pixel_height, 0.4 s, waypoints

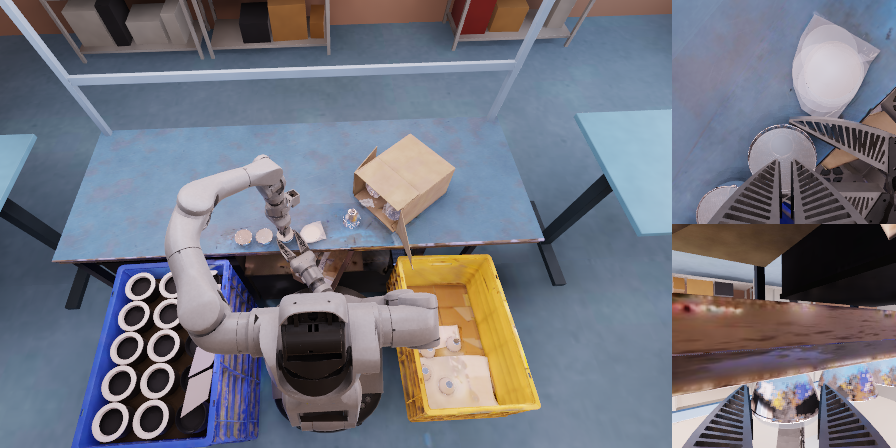R -206 1283 669, -54 4 84, -84 0 -54, 68. L -216 1254 672, -1 100 -2, 72 -1 -69, 10. Camera 1318, 0 87 50, 100 0 0

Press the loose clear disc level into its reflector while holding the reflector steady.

R287238032500500499495 L285232062502500499499
